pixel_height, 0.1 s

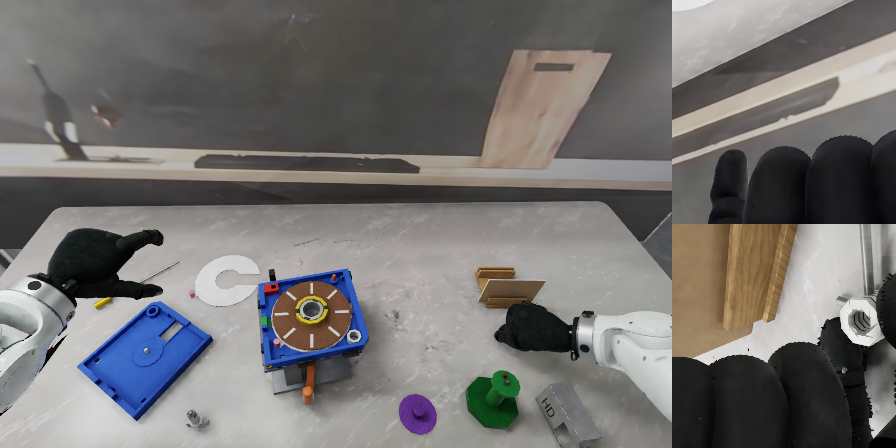R 391 703 399, 16 94 30, 88 0 -47, 18, tips 5 -133 183, 14 -155 184, 2 -129 114, 45 -151 89, 21 -128 75. L -322 486 391, 36 85 38, -16 -34 92, 69, tips -52 114 210, -45 193 197, -16 130 115, -2 131 104, 11 127 97. Camera 711, 0 70 72, 100 -1 0

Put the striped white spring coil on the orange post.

R521325037499500500488 L145268225500500500501t500500500i500500500l500500500
